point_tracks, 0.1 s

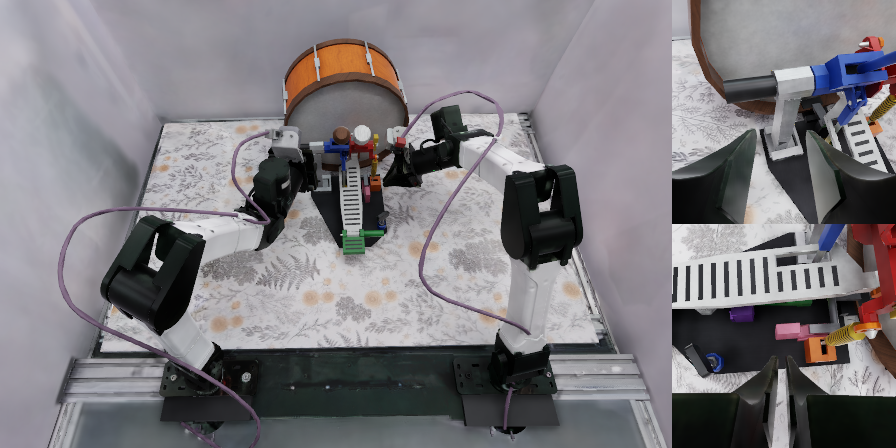R 125 -108 931, -86 19 48, 5 -90 43, 5. L -73 -144 891, 25 -73 64, 97 12 -23, 41. Camera 853, -2 -51 -86
0: (434.3, 167.9, 0.874)
1: (386.6, 184.6, 0.926)
2: (386.5, 176.1, 0.936)
10: (288.6, 198.1, 0.814)
11: (317.5, 164.3, 0.884)
12: (292.9, 162.1, 0.898)

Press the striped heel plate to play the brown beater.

0: (434.3, 167.9, 0.874)
1: (386.6, 184.6, 0.926)
2: (386.5, 176.0, 0.936)
10: (302.4, 210.0, 0.833)
11: (319.8, 176.0, 0.916)
12: (294.6, 176.9, 0.920)
